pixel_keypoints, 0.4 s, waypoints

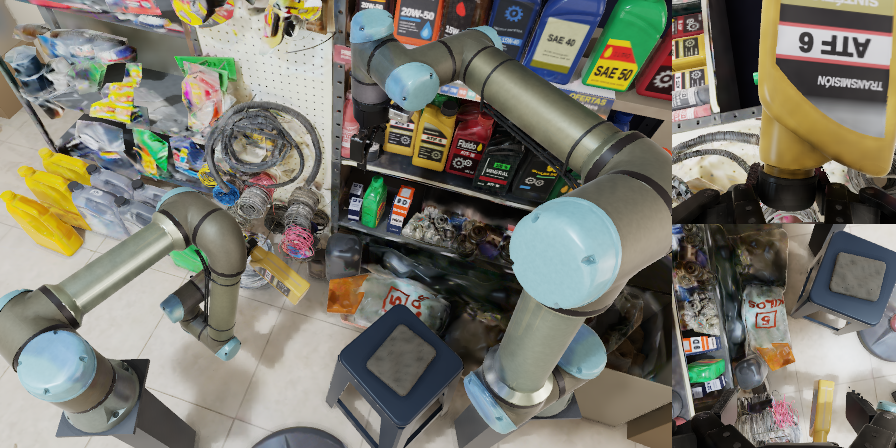R 78 -155 1024, 5 60 80, -47 72 -51, 87. L -264 68 1432, 67 -58 47, -17 49 85, 45. Camera 1635, 0 -59 -81

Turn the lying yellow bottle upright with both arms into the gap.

R535335500545375502523423498 L397555443429521428428515451
